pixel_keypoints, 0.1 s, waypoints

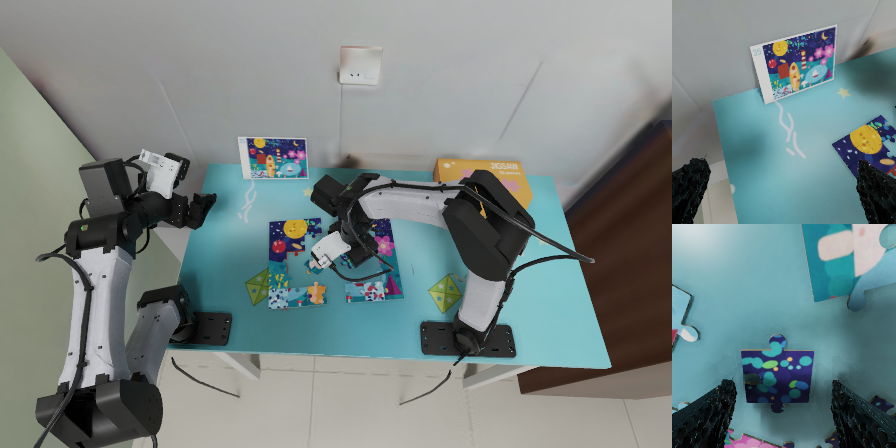R 37 68 886, -3 48 88, -58 -72 38, 62. L -295 -68 761, 35 -36 86, 90 37 -22, 94. Camera 826, 1 -50 -87

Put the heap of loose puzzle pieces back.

R519508504525562503507528502 L312481500381466500336437500
